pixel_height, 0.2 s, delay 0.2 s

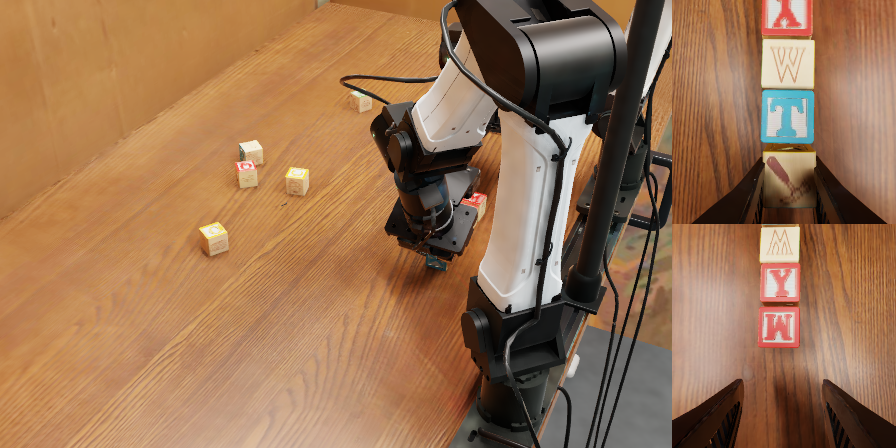R 217 631 1025, -19 87 -46, -89 5 46, 50. L 138 651 864, 23 88 42, 89 -1 -46, 30. Camera 673, 0 57 82, 100 0 0

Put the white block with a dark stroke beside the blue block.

R483175042500500500499 L440252022500500500520
